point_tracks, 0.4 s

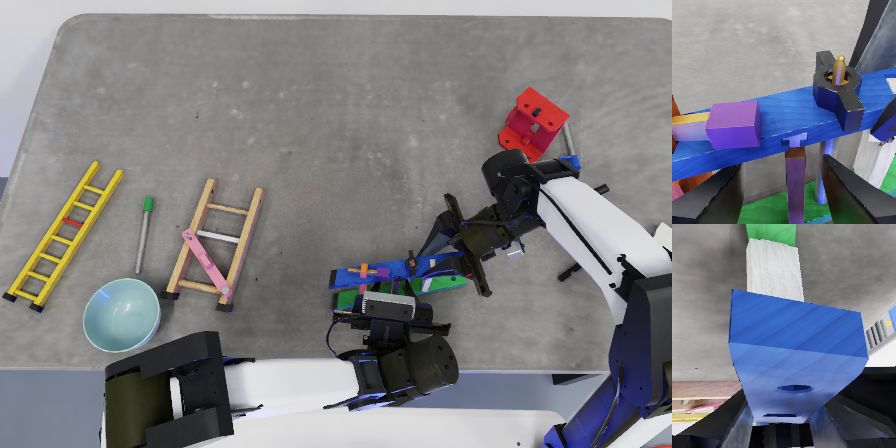R 136 64 784, -68 48 55, 18 84 -52, 26. L 88 96 791, 12 -61 78, 99 12 -6, 38. Camera 839, 0 -41 -91
0: (490.5, 228.5, 0.718)
1: (420.5, 252.8, 0.796)
2: (428.4, 278.9, 0.772)
10: (389.5, 347.6, 0.697)
11: (411.2, 288.3, 0.789)
12: (373.9, 283.4, 0.792)

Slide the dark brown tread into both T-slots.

0: (490.8, 232.3, 0.716)
1: (422.6, 265.9, 0.784)
2: (426.3, 277.3, 0.772)
10: (389.8, 348.2, 0.697)
11: (411.3, 289.1, 0.790)
12: (373.4, 284.3, 0.793)
